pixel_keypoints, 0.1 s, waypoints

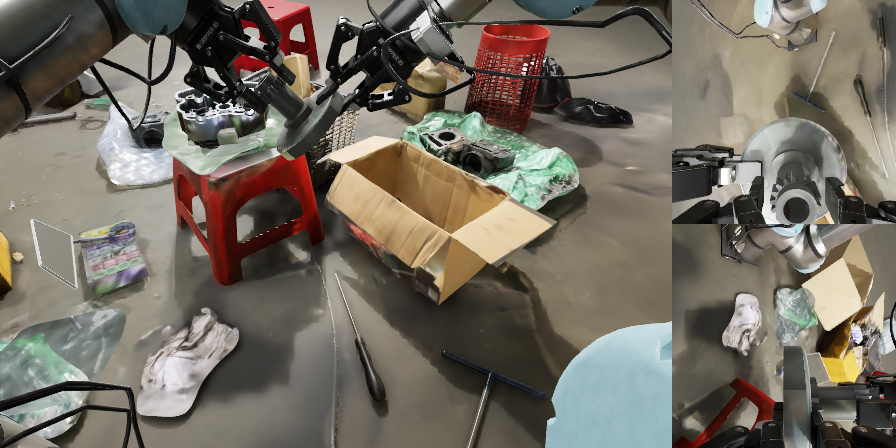R -6 -162 575, -71 50 50, -71 -55 -44, 23. L -82 -176 569, 70 55 45, -71 50 49, 53. Camera 759, 1 -75 -66

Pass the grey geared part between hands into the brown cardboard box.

R566224501501327492490312509 L338166470400306477439244469
